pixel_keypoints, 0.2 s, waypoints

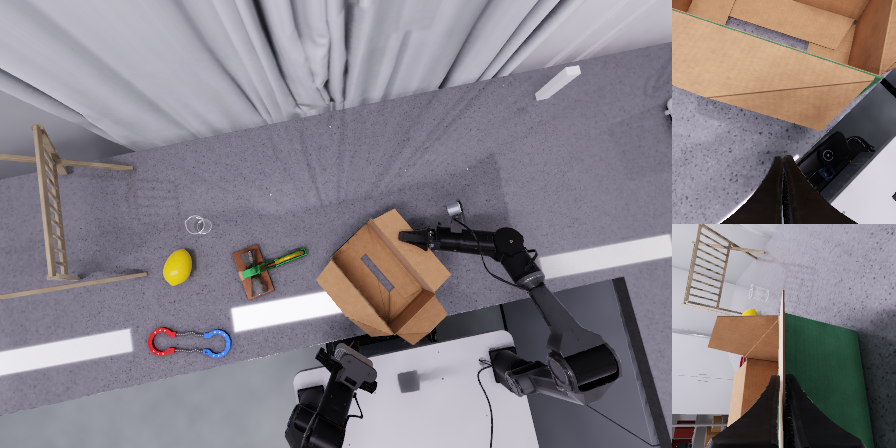R 166 28 752, -96 -7 26, 27 -18 94, 3. L 43 290 737, 28 -40 87, 85 52 -4, 0. Camera 867, 0 -8 -100

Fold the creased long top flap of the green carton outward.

R618524508567523511566521502 L515755511531690506524684506
